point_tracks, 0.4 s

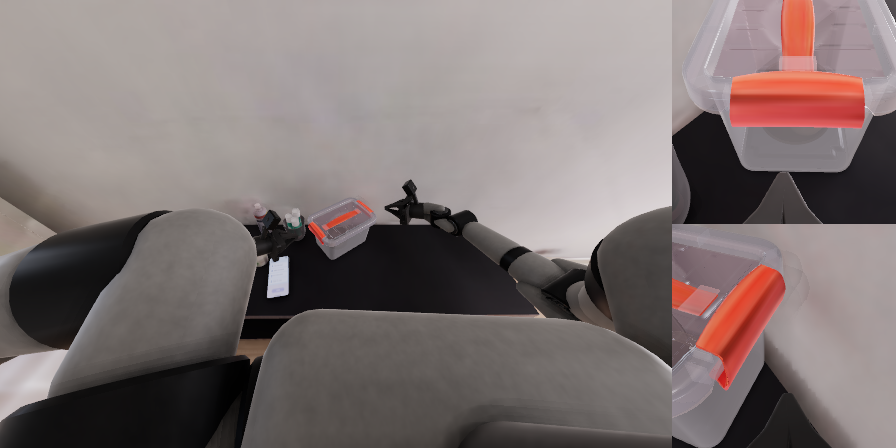R 198 -61 724, -79 -12 60, 55 -59 60, 0. L -135 44 619, 74 -17 65, 61 58 -54, 0. Base. Camera 623, 0 -70 -72
0: (420.5, 210.7, 0.652)
1: (386.5, 209.7, 0.718)
2: (388.5, 206.9, 0.730)
10: (258.1, 246.2, 0.540)
11: (296.4, 239.3, 0.613)
12: (293.5, 235.5, 0.624)
base: (0.000, 0.000, 0.000)

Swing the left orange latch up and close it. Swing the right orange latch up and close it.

0: (421.4, 210.1, 0.650)
1: (384.6, 212.9, 0.701)
2: (391.6, 202.8, 0.743)
10: (257.3, 246.6, 0.537)
11: (299.8, 244.6, 0.596)
12: (289.4, 231.2, 0.635)
